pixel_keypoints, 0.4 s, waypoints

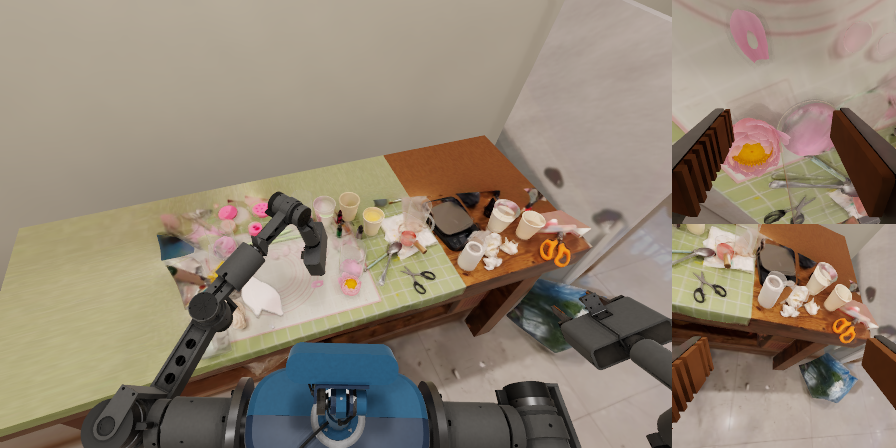R 498 167 722, 1 -23 97, 89 -45 -11, 68. L -42 128 1115, 15 51 85, 6 -86 50, 45. Camera 1067, 3 -63 -78

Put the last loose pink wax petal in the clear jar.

R781665500716632500757606500 L476553550479566545486593537
